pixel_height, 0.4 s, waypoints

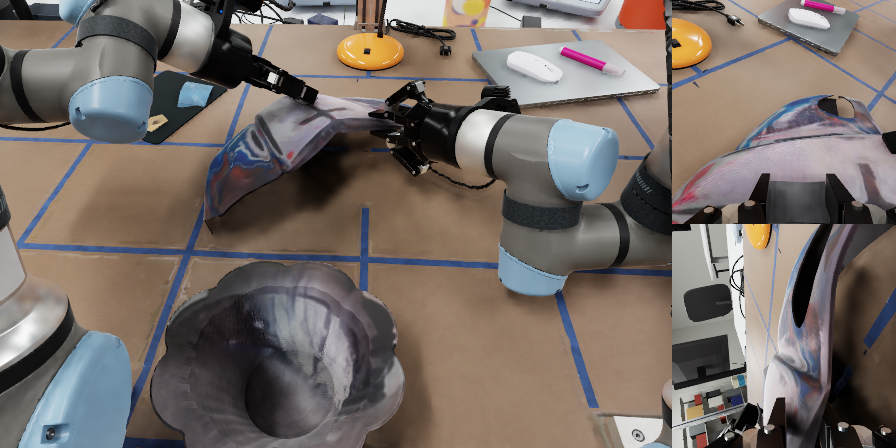R 61 394 572, -61 34 71, 13 93 -34, 22. L -52 374 624, 73 60 34, 56 -23 -79, 39. Camera 481, -1 73 68, 100 1 0

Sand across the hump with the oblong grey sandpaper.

R379122087500500500478 L320091099487497518461
